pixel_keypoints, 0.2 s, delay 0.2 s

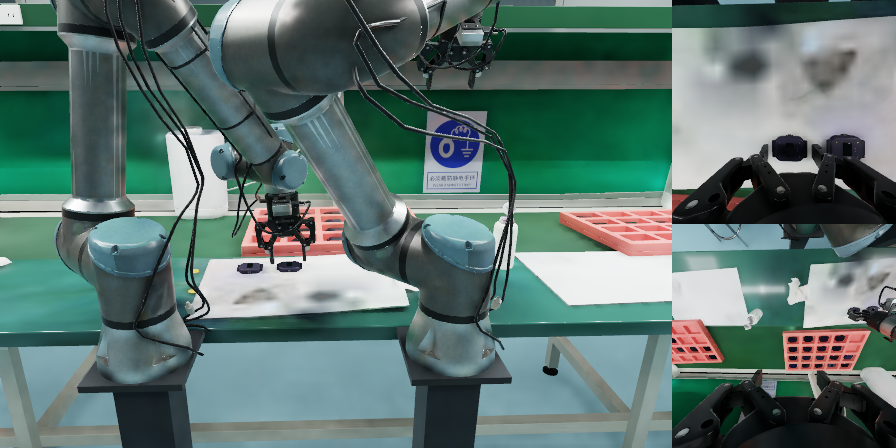R 246 -298 1074, 1 68 74, -100 2 -1, 87. L -115 86 1199, 7 94 33, -99 9 -5, 72. Camera 503, 0 -95 -33

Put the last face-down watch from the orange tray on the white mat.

L453444547436514544475510546
